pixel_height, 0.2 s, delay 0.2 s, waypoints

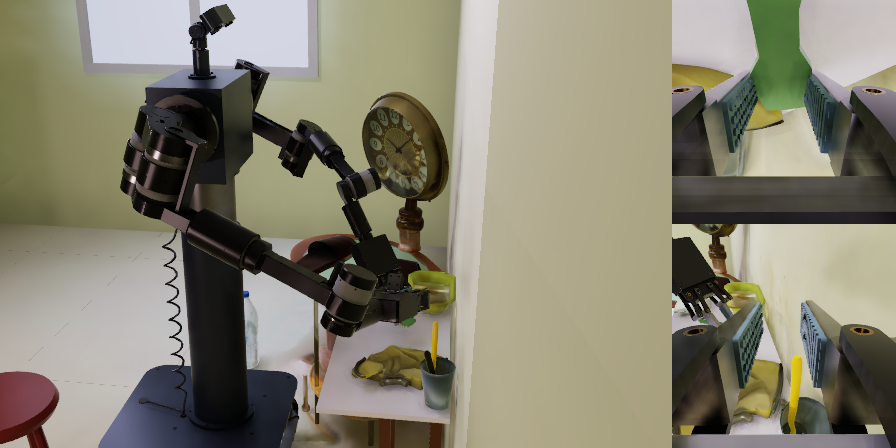R 162 640 1342, 45 26 85, 89 -11 -44, 26. L 163 829 1612, 41 77 -49, 81 -6 59, 33. Camera 909, 0 34 94, 100 0 0

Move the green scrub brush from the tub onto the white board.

R416293269500501501502 L401322067499501499468
